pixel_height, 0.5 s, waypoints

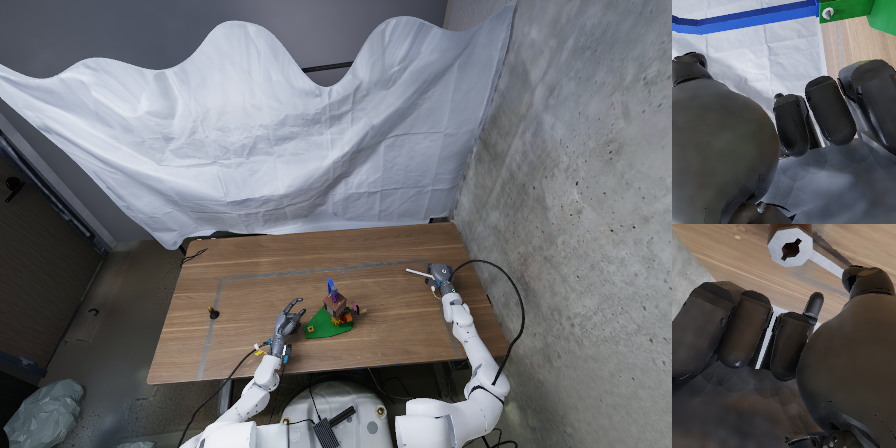R 390 1252 782, 3 92 39, -34 38 -86, 24, tips -69 -148 219, -67 -180 219, -31 -144 124, -10 -148 121, 4 -149 111. L -166 1162 580, 86 -28 43, -23 54 81, 76, tips -63 119 229, -62 209 230, -23 143 133, -4 147 129, 11 154 118. Camera 1311, -2 75 67, 100 3 0

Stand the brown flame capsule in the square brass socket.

R429275058502501498502t500499500i500501500m500500500r500500500l500500500 L304309149500500500502t500500500i500499500m500500500l500500500
